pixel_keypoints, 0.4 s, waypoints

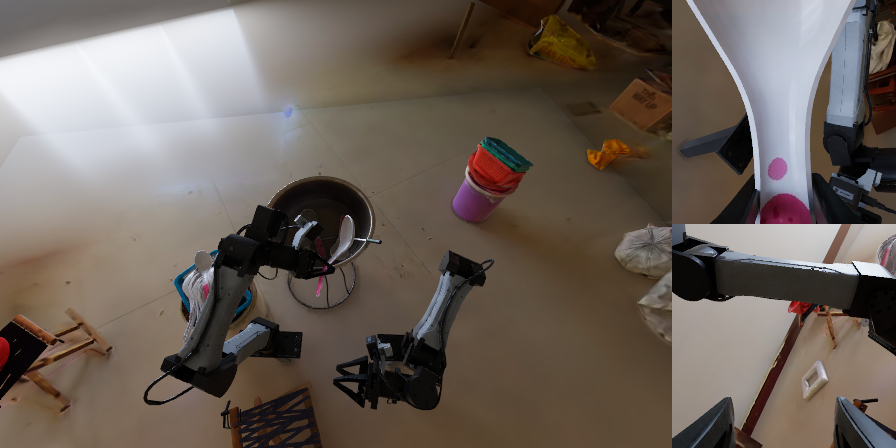R 11 359 654, -99 -13 11, 12 -6 99, 51. L -21 107 677, 89 28 37, 36 8 -93, 24. Camera 1352, 0 -52 -85

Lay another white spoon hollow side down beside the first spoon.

R560715498511697486511680498 L447553503497568500495567468
